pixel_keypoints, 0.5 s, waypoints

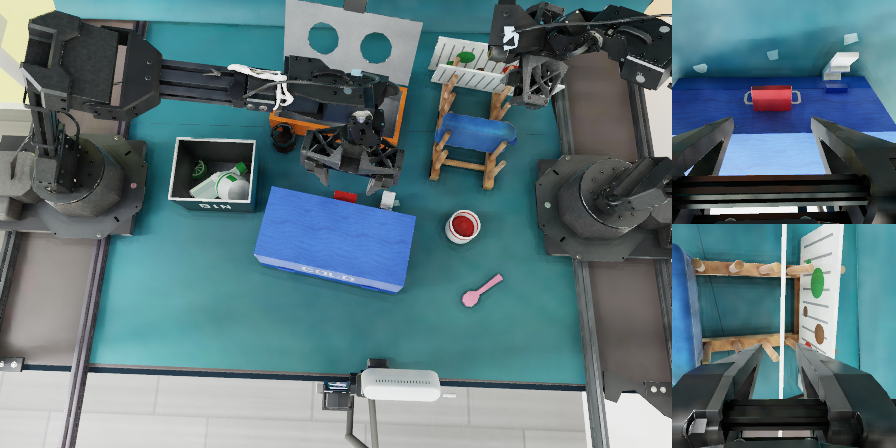R 293 -264 789, -26 -7 96, 17 -99 -3, 28. L 20 -68 762, -4 40 92, 97 22 -5, 64. Camera 836, 1 -26 -96

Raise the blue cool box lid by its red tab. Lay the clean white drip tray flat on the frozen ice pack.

R685247564641294555645258555 L514401562534463553485448553
